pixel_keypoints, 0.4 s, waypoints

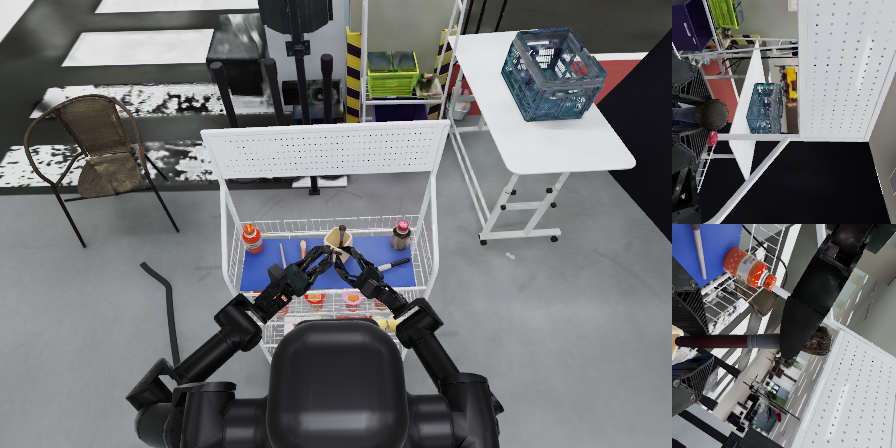R 11 97 1259, -72 -57 41, 59 -81 -9, 27. L -19 79 1187, 70 -60 39, 72 57 -41, 12. Camera 1277, -2 -57 -82

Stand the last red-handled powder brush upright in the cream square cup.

R547598478513574480524552479 L465562508496532517492526513
